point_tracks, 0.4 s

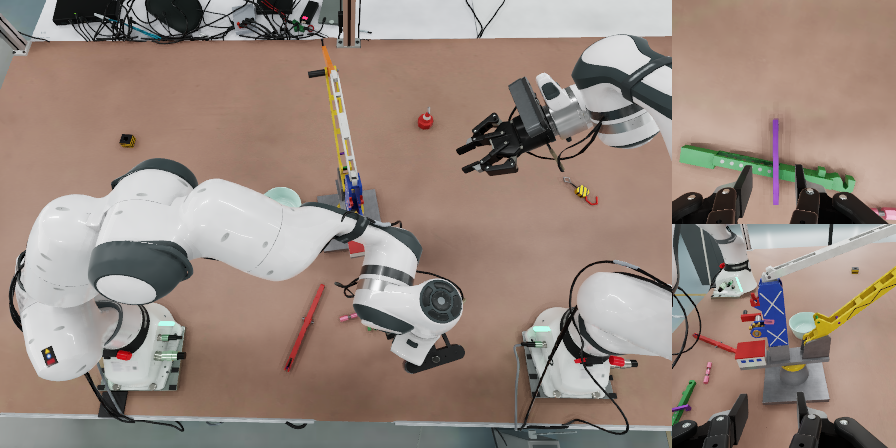R 279 -139 866, -79 34 50, -12 -90 43, 45. L 176 252 955, 3 38 92, -96 27 -8, 39. Camera 1060, -3 -38 -93
0: (521.9, 134.3, 0.806)
1: (468.8, 172.4, 0.852)
2: (461.2, 147.4, 0.880)
10: (417.8, 321.8, 0.845)
11: (398.1, 333.3, 0.953)
12: (421.5, 326.1, 0.958)

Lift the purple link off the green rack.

0: (521.9, 134.3, 0.806)
1: (468.8, 172.5, 0.852)
2: (461.1, 147.3, 0.880)
10: (415.5, 321.7, 0.845)
11: (395.7, 333.1, 0.953)
12: (419.3, 325.8, 0.958)
